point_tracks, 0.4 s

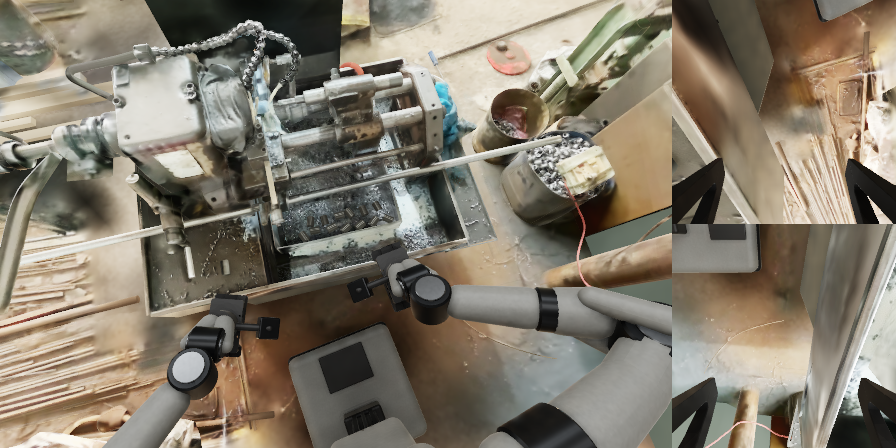R 131 128 808, 0 26 97, -36 -90 25, 89. L -227 224 782, -5 25 97, -7 97 -25, 76. Camera 986, 0 -28 -96
0: (402.1, 272.8, 0.692)
1: (402.3, 302.0, 0.794)
2: (383.6, 257.4, 0.821)
10: (220.0, 325.7, 0.666)
11: (231.4, 346.7, 0.770)
12: (237.4, 302.2, 0.795)

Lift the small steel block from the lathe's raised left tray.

0: (402.6, 271.8, 0.692)
1: (402.8, 301.1, 0.795)
2: (384.1, 256.7, 0.821)
10: (215.2, 311.2, 0.670)
11: (220.8, 327.7, 0.778)
12: (237.1, 291.1, 0.797)
